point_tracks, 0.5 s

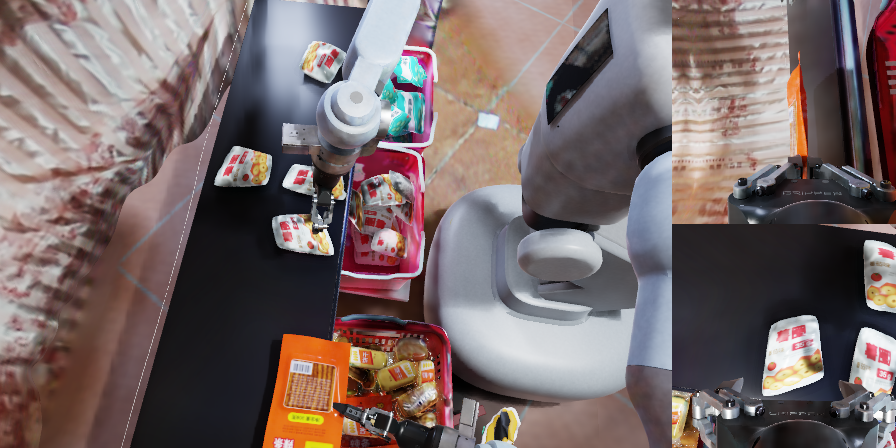R -43 -26 980, -20 45 87, -1 -89 46, 103. L -2 327 891, -91 -25 33, 17 50 85, 7. Camera 1002, 0 -45 -90
0: (325.4, 178.4, 0.876)
1: (314.0, 238.8, 0.952)
2: (314.5, 184.3, 1.009)
10: (398.8, 431.4, 0.852)
11: (336.3, 407.2, 0.902)
12: (333.8, 404.4, 0.880)

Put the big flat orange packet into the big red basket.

0: (325.5, 177.1, 0.876)
1: (314.1, 237.6, 0.952)
2: (314.6, 183.1, 1.009)
10: (398.1, 429.3, 0.852)
11: (335.4, 404.7, 0.900)
12: (333.4, 402.4, 0.882)
